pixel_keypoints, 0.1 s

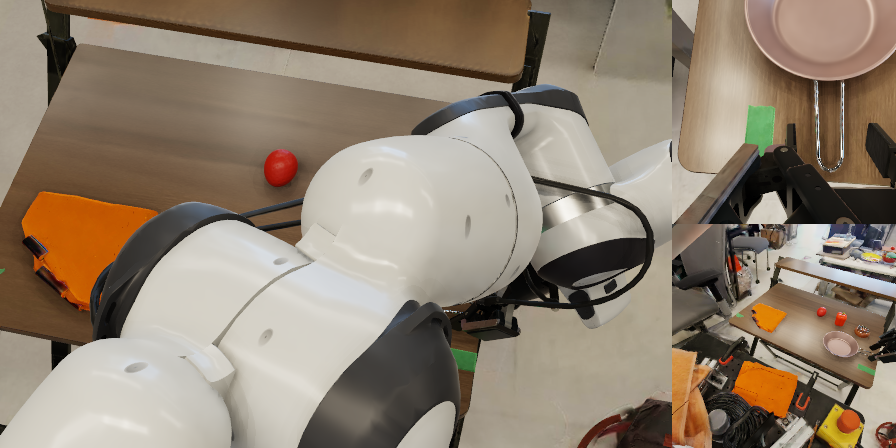R 144 92 1062, -51 39 77, 14 -84 53, 55. Camera 987, 0 -52 -85

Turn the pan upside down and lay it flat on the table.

R680570510612664511618581510
